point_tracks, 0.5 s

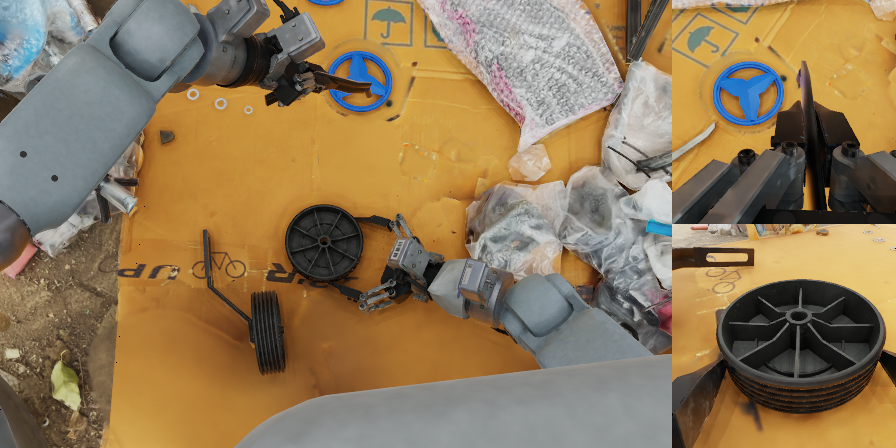R 6 37 1186, -86 -25 45, 38 -89 23, 98. L -6 -183 1086, 61 2 79, 41 85 -34, 6. Camera 1170, 0 -26 -97
0: (416.7, 274.0, 1.132)
1: (323.9, 288.3, 1.173)
2: (355.9, 213.2, 1.200)
10: (268.7, 66.9, 0.990)
11: (335.5, 90.6, 1.081)
12: (327.1, 74.4, 1.090)

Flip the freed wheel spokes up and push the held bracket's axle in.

0: (423.9, 276.0, 1.128)
1: (330.0, 291.5, 1.168)
2: (362.9, 213.7, 1.196)
10: (264.5, 73.3, 0.991)
11: (331.3, 97.4, 1.081)
12: (325.8, 84.8, 1.088)
